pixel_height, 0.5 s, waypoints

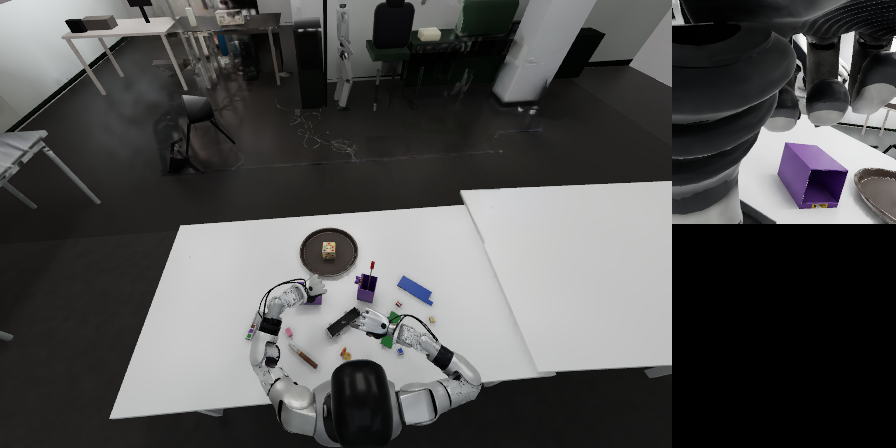R 67 921 314, -35 91 22, 86 40 -31, 52, tips -10 -70 134, -11 -135 132, 4 -79 86, 19 -84 84, 33 -87 74. L -91 929 437, -14 97 21, 82 0 57, 23, tips -11 78 134, -13 114 134, -1 79 85, 14 83 83, 28 83 77. Camera 1062, -1 77 64, 100 2 0

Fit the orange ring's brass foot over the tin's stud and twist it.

R355338112531440482504t500500500i500500500 L316295134500500500505t500501500i500499500
